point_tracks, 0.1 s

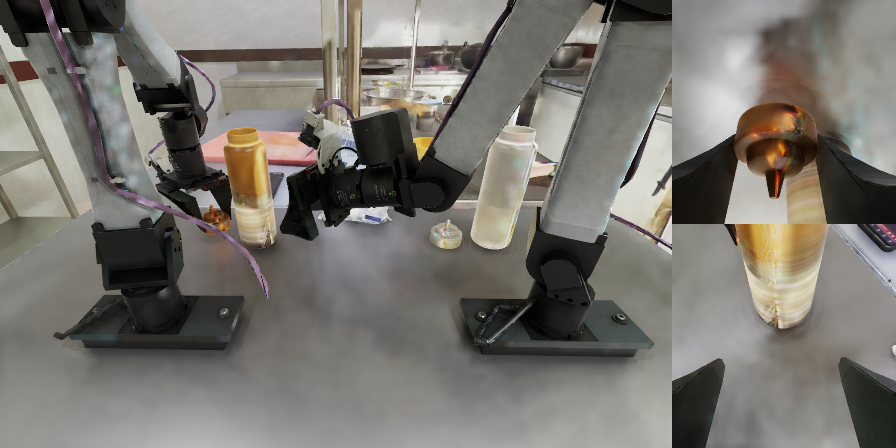R -61 -17 567, -83 2 56, 49 -45 75, 87. L -243 -10 650, 2 84 54, 61 -44 66, 55. Camera 339, -2 -86 -50
0: (361.2, 211.1, 0.500)
1: (281.6, 228.2, 0.527)
2: (317.1, 201.7, 0.606)
10: (198.1, 161.7, 0.586)
11: (228.9, 211.1, 0.675)
12: (196.4, 227.3, 0.626)

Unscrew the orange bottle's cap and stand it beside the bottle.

0: (361.3, 211.1, 0.500)
1: (281.6, 228.2, 0.527)
2: (317.3, 201.7, 0.607)
10: (198.7, 173.1, 0.592)
11: (220.0, 226.4, 0.664)
12: (205.2, 233.7, 0.641)
